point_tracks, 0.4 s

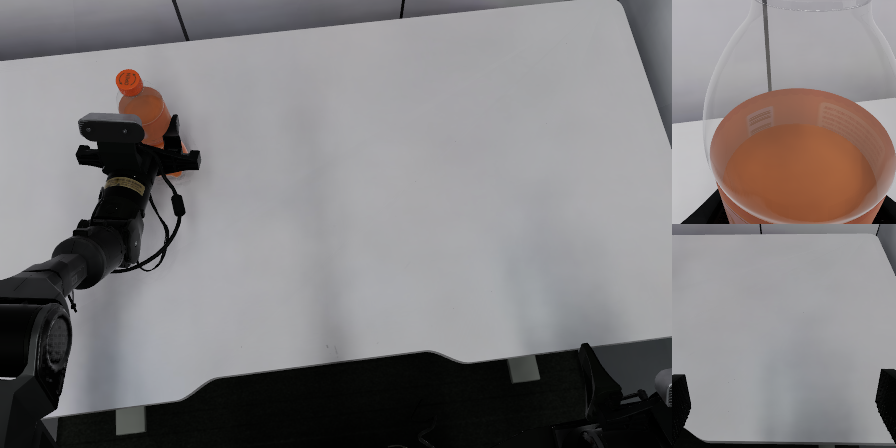R 317 132 693, -14 -63 76, 99 -15 6, 99. L -263 -142 934, 5 -75 67, 100 5 -1, 60. Camera 953, 0 -35 -94
0: (701.6, 451.1, 0.602)
1: (582.5, 358.3, 0.690)
2: (690.8, 340.2, 0.697)
10: (129.2, 183.7, 0.854)
11: (178.9, 125.4, 0.933)
12: (122.6, 122.8, 0.934)

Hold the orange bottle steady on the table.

0: (717.9, 410.6, 0.562)
1: (587.2, 319.8, 0.645)
2: (679.6, 319.0, 0.676)
10: (127.8, 180.2, 0.839)
11: (164.5, 120.7, 0.918)
12: (136.4, 119.0, 0.919)
